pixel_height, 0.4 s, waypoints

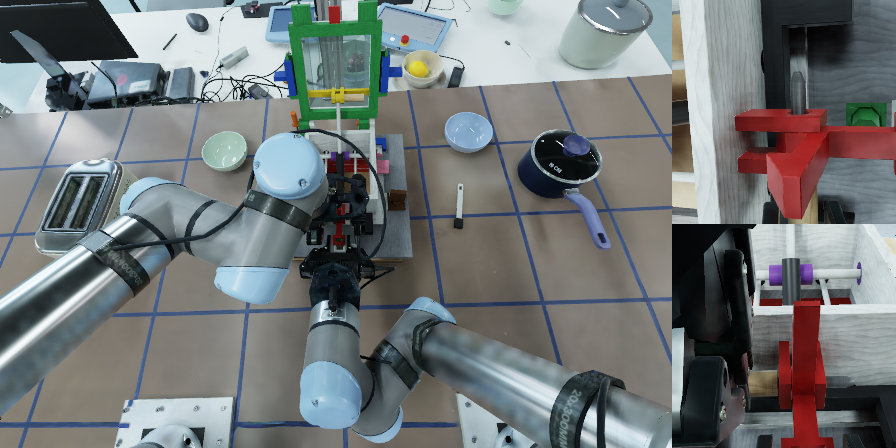R -28 588 227, 1 49 87, 100 0 -2, 35. L -68 586 283, 0 97 26, -2 26 -97, 23. Camera 795, -5 91 41, 100 6 0

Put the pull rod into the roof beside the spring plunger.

R366239241497514501499 L320217210500500500499
